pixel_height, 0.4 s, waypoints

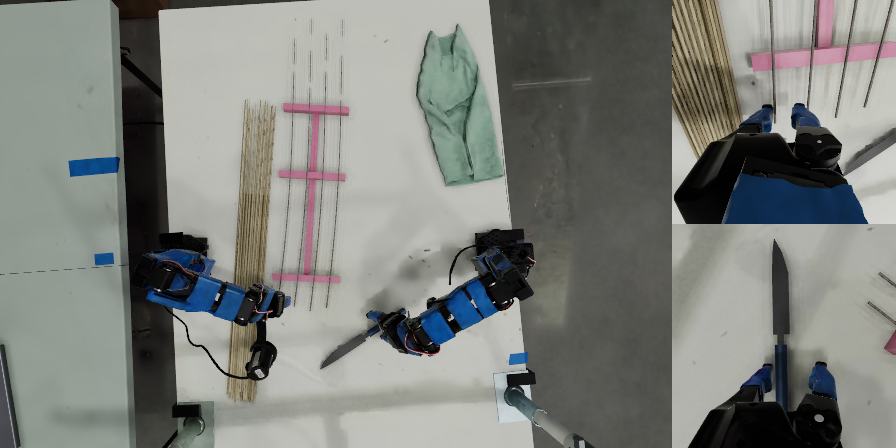R 104 763 -175, -29 94 -19, -52 0 85, 42. L -108 764 -115, 17 98 -6, 98 -17 -11, 24. Camera 809, 1 100 6, 100 -1 0

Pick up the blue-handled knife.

R383329044501500499499 L279300045500500500494
